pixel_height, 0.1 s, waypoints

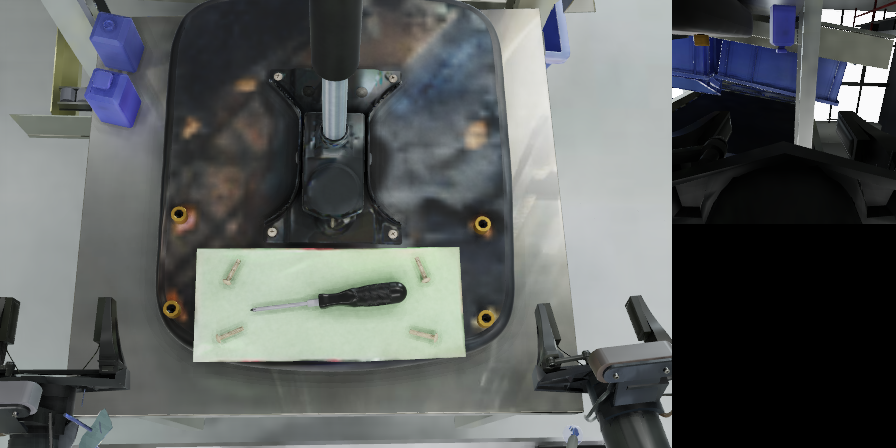R 277 834 161, -9 35 93, -100 -3 -9, 86. L -290 791 156, 0 5 100, -100 3 0, 86. Camera 919, 0 95 30, 100 0 0

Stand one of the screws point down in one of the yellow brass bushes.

R578297109483493504461
